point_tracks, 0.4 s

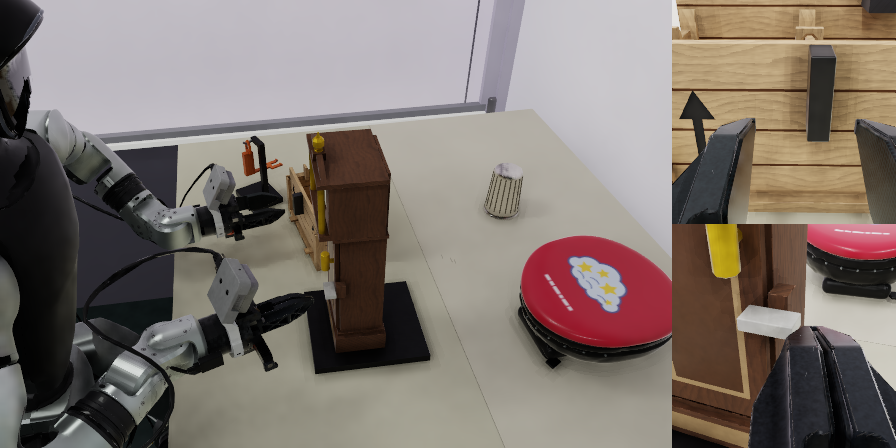R -38 95 736, 88 -30 36, 47 55 -69, 0. L -101 -30 1002, 94 -22 25, 34 60 -73, 36. Camera 679, -1 -78 -63
0: (210.2, 337.7, 0.693)
1: (301.1, 296.6, 0.743)
2: (308.3, 307.1, 0.729)
10: (203.0, 221.8, 0.972)
11: (279.7, 215.5, 0.982)
12: (270.8, 196.3, 1.022)

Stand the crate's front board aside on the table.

0: (208.0, 337.3, 0.693)
1: (298.5, 295.5, 0.745)
2: (305.7, 305.9, 0.731)
10: (201.4, 224.5, 0.968)
11: (278.4, 219.2, 0.977)
12: (270.2, 199.8, 1.018)
